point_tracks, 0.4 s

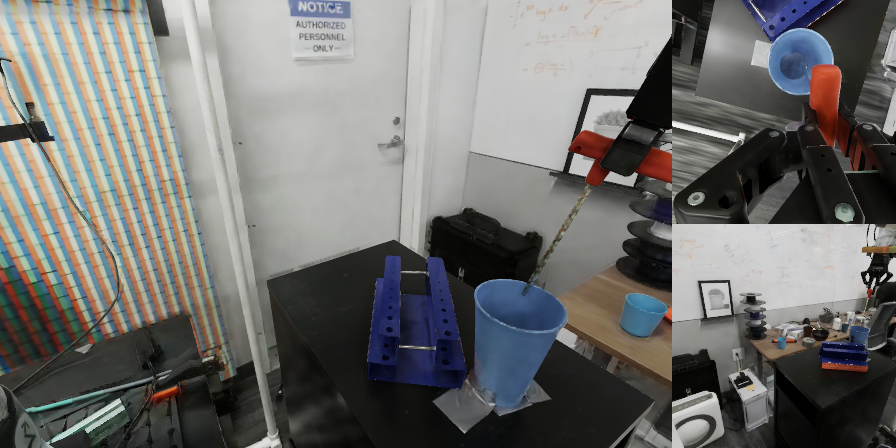R 226 -54 258, -16 80 58, 71 -32 62, 18. Camera 373, -4 -91 -42
0: (766.6, -40.9, 0.188)
1: (621.5, 158.7, 0.246)
2: (629.7, 149.7, 0.269)

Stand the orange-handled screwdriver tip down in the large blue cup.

0: (673.5, 140.7, 0.236)
1: (575.0, 267.8, 0.300)
2: (580.7, 259.2, 0.312)
